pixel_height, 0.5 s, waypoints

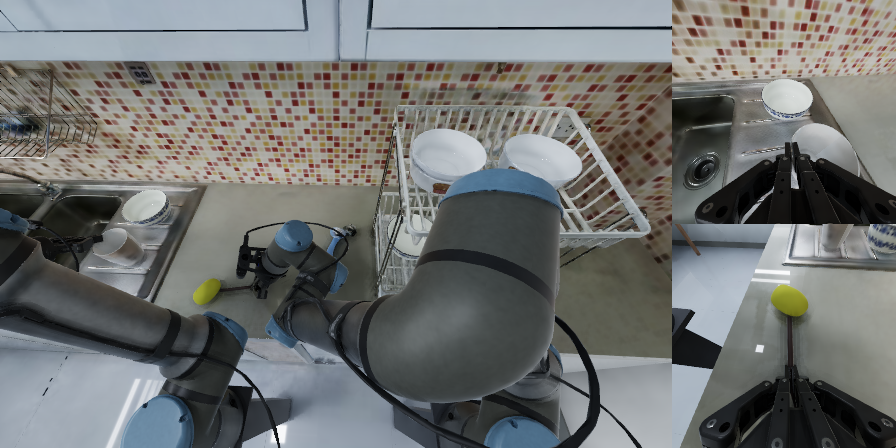R -265 730 274, -55 83 -7, -10 1 99, 6. L -765 651 403, 24 68 69, 97 -11 -23, 6. Camera 758, -2 82 57, 100 2 0

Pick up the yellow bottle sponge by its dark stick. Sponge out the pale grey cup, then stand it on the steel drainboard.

R255287021500500500526 L098239102500500500530
